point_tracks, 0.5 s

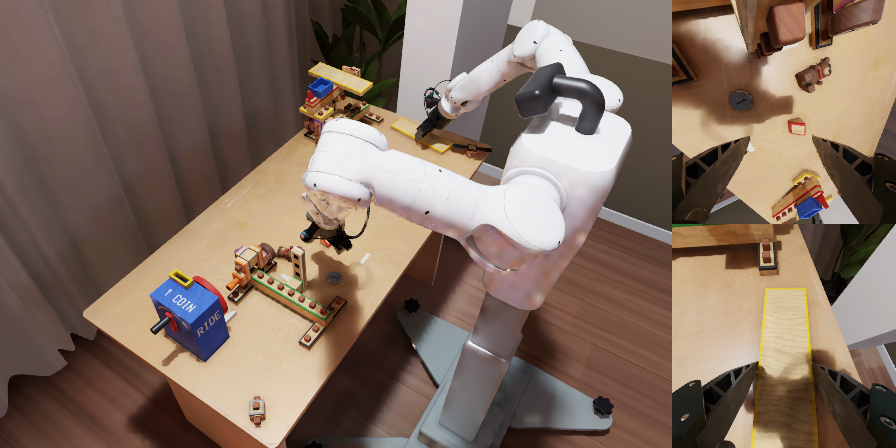R 300 -309 1740, -36 36 86, 70 -50 50, 63. L -14 37 1280, -1 38 92, -64 -71 29, 75. Camera 1036, 0 -70 -71
0: (441.4, 115.6, 1.637)
1: (415.3, 139.6, 1.720)
2: (430.1, 129.6, 1.761)
10: (330.4, 220.3, 1.169)
11: (318.6, 225.3, 1.293)
12: (342.6, 252.4, 1.266)

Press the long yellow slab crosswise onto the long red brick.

0: (442.5, 107.1, 1.578)
1: (419.3, 128.7, 1.674)
2: (428.0, 124.3, 1.693)
10: (330.5, 220.4, 1.169)
11: (318.6, 225.3, 1.293)
12: (342.7, 252.5, 1.266)
